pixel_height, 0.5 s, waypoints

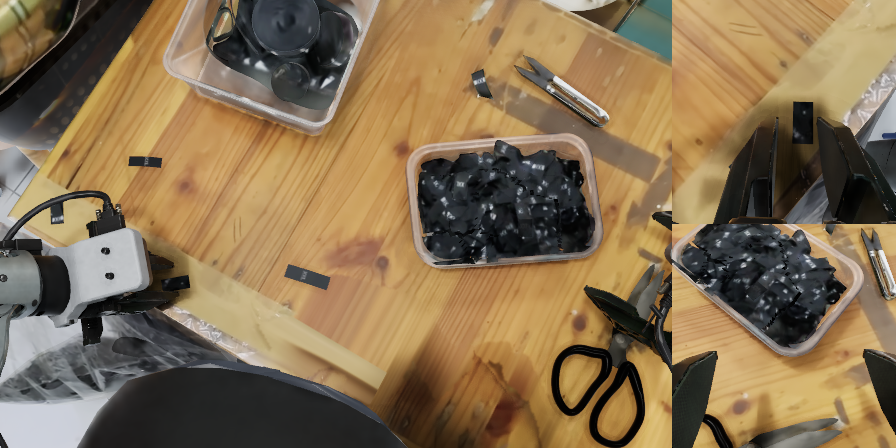R 244 631 112, -53 66 54, 72 1 70, 82. L -158 711 104, 69 71 13, 19 0 -98, 22. Camera 723, 0 98 22, 100 0 0

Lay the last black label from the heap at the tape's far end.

R632258092500500500501 L155285031500500500560
